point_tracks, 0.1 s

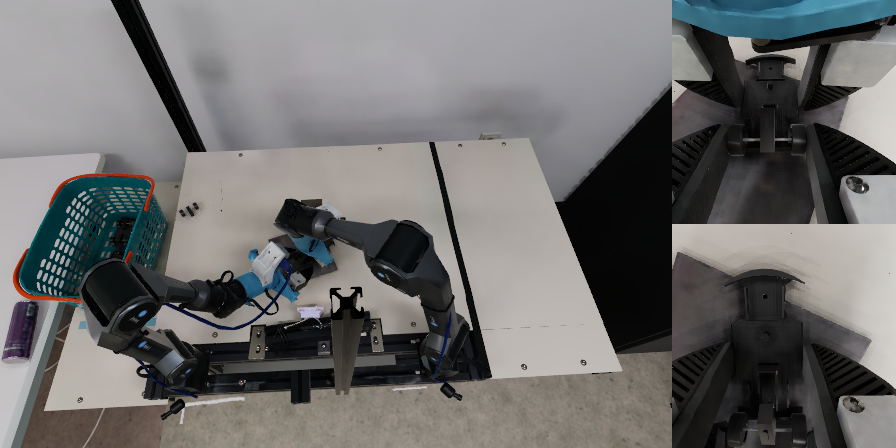R -56 71 992, 13 34 93, 68 65 -33, 49. L -92 97 965, 61 -25 75, 70 61 -36, 50. Camera 1061, -1 -50 -86
0: (305.4, 237.2, 0.880)
1: (306.2, 242.3, 1.003)
2: (323.6, 259.9, 0.981)
10: (264.5, 279.1, 0.875)
11: (309.2, 271.2, 0.952)
12: (290.8, 253.3, 0.978)

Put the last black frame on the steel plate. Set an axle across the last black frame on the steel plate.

0: (305.4, 237.2, 0.880)
1: (307.5, 243.6, 1.001)
2: (322.2, 258.5, 0.982)
10: (266.0, 276.1, 0.875)
11: (309.3, 265.8, 0.953)
12: (293.6, 250.9, 0.974)
